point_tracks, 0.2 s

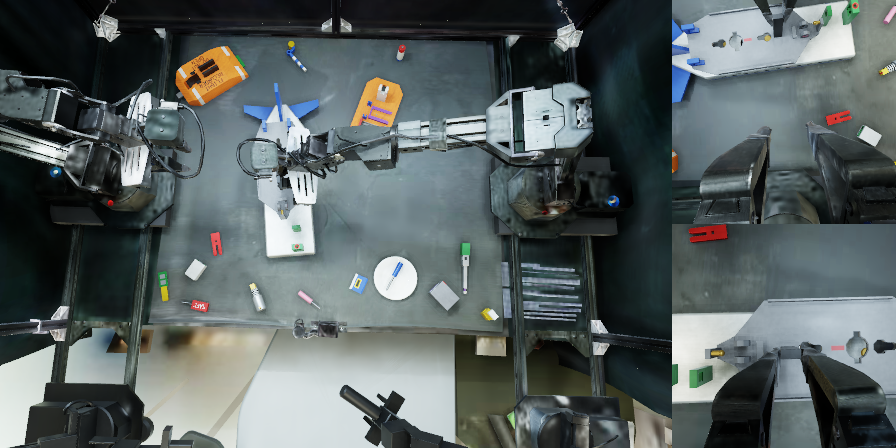R -117 -94 870, -57 19 80, -9 -98 17, 15. L -275 -118 741, 48 17 86, -2 98 -18, 27. Camera 963, 0 -18 -98
0: (310.4, 162.7, 0.774)
1: (281.4, 187.9, 0.867)
2: (280.3, 172.1, 0.873)
10: (122.9, 135.4, 0.637)
11: (183.1, 171.4, 0.737)
12: (185.4, 146.5, 0.745)

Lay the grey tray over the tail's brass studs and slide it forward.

0: (311.8, 165.0, 0.788)
1: (284.3, 186.6, 0.884)
2: (283.7, 177.7, 0.887)
10: (123.0, 135.2, 0.637)
11: (183.1, 171.3, 0.737)
12: (185.4, 146.2, 0.745)
